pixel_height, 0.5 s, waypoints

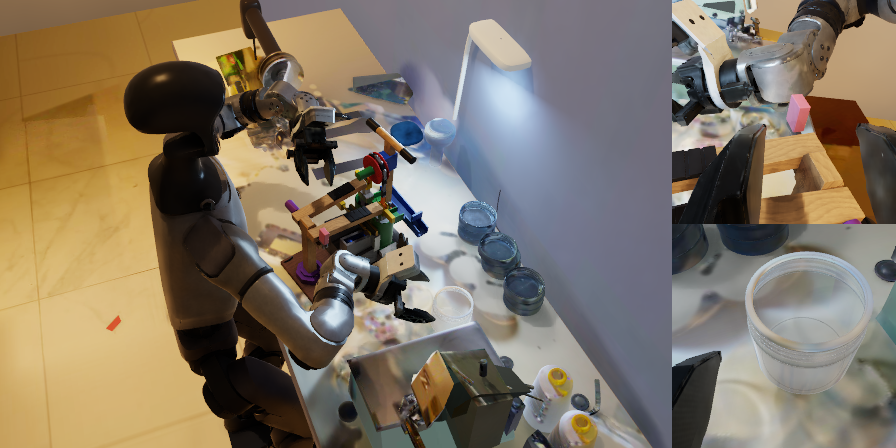R 160 949 672, 87 49 2, 2 0 -100, 80. L -29 810 825, 18 14 -98, -95 -25 -20, 37. Camera 1028, 0 75 67, 100 0 0

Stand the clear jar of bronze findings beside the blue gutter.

R453308050500502500501 L319180218500500500501
